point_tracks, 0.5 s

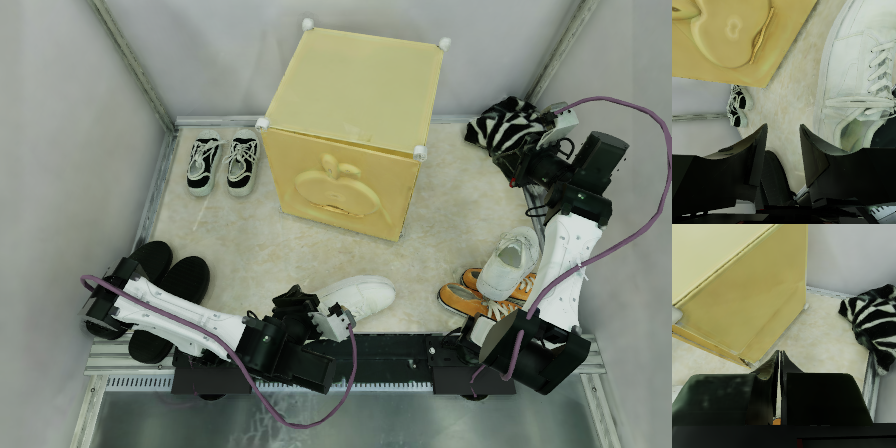R 343 -139 777, -42 -61 66, 91 -28 32, 0. L -73 152 781, 35 -50 80, 39 85 36, 38. Camera 945, -2 -49 -87
0: (545.6, 189.4, 0.698)
1: (496.1, 158.8, 0.774)
2: (503.4, 156.7, 0.781)
10: (274.2, 338.6, 0.685)
11: (307.4, 307.0, 0.791)
12: (295.5, 285.4, 0.770)

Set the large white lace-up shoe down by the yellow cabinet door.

0: (545.5, 189.4, 0.698)
1: (496.1, 158.8, 0.774)
2: (503.4, 156.7, 0.781)
10: (283.5, 369.0, 0.691)
11: (314.5, 328.5, 0.793)
12: (306.8, 309.9, 0.762)
